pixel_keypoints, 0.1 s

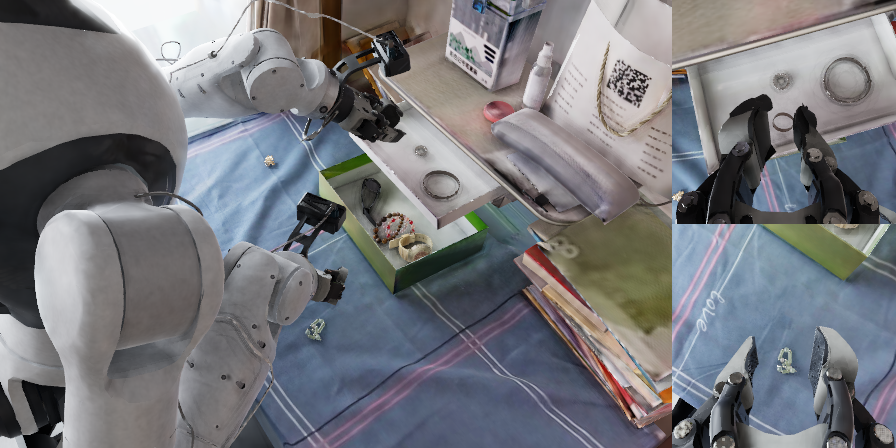R -18 86 978, 28 4 96, 90 35 -28, 47. L 92 -150 972, 74 23 63, 30 73 -62, 17. Camera 920, 1 -64 -77

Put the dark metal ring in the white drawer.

R462602507465588507504613506 L516328494572374500568363489
